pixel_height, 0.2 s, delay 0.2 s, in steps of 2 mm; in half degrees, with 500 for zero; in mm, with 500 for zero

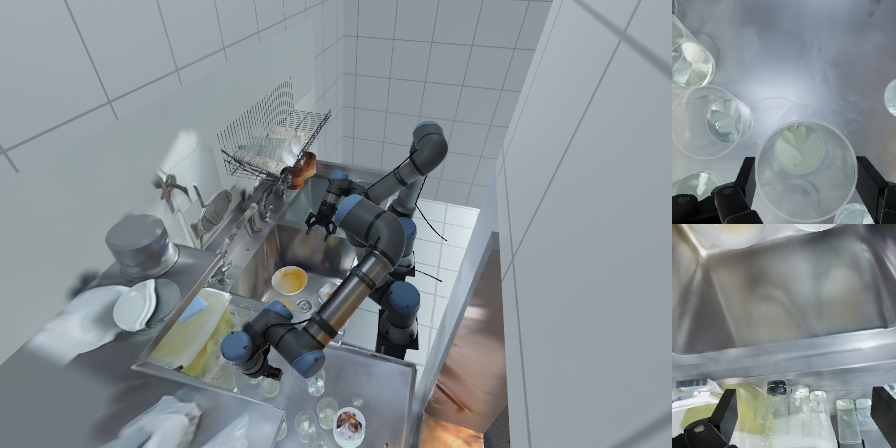R -91 1062 1124, -36 70 -62, 87 0 -50, 88. L -225 1082 517, 8 97 25, 95 0 -31, 67. Camera 1604, 0 66 76, 100 0 0

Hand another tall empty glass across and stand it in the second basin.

R316239271 L275328272500499500460
